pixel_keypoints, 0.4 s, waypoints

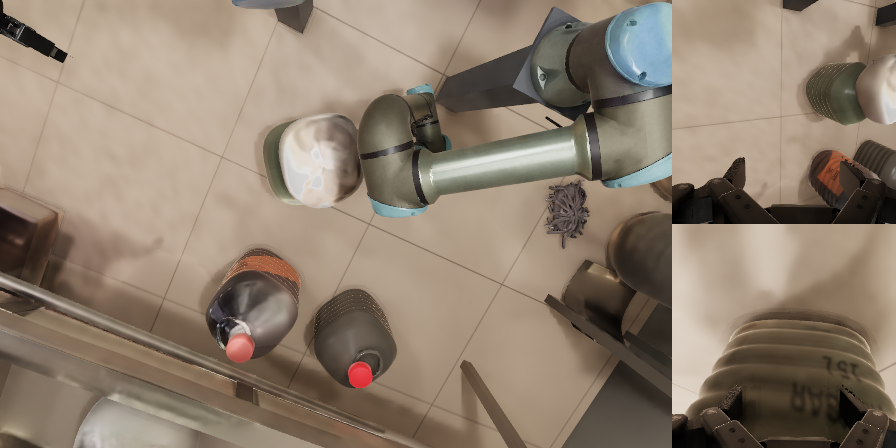R 39 -233 1361, -60 -18 77, 15 93 34, 88. L -563 -341 813, 25 12 96, 84 46 -28, 87. Camera 1531, 5 22 -97

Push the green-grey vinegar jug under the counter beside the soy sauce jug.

R531398493504372493509421493 L153186500235257499198228501
